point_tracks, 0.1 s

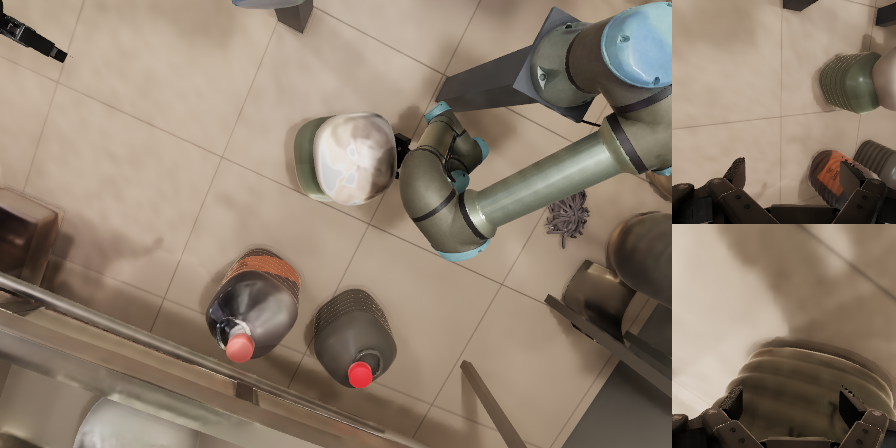R 166 -245 1393, -59 -41 69, 5 84 55, 88. L -563 -341 813, 25 12 96, 84 46 -28, 87. Camera 1531, 5 22 -97
0: (410.8, 162.3, 1.310)
1: (385.5, 136.1, 1.364)
2: (385.1, 165.8, 1.422)
10: (-15.4, 13.3, 0.698)
11: (67.8, 60.1, 0.798)
12: (32.5, 41.6, 0.828)

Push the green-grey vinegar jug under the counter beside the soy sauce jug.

0: (410.1, 162.5, 1.310)
1: (384.9, 136.2, 1.363)
2: (384.5, 166.0, 1.422)
